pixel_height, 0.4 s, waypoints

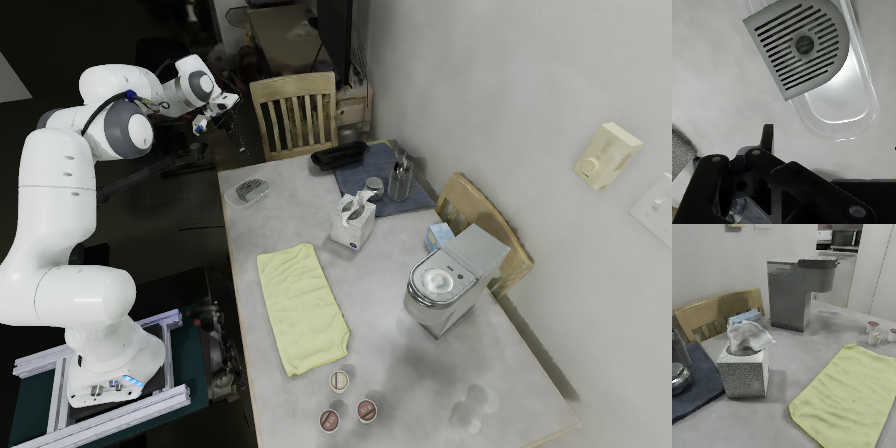R -332 791 1018, 38 91 -17, -34 31 89, 88. Camera 954, 0 76 65, 100 0 0

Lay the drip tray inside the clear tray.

done
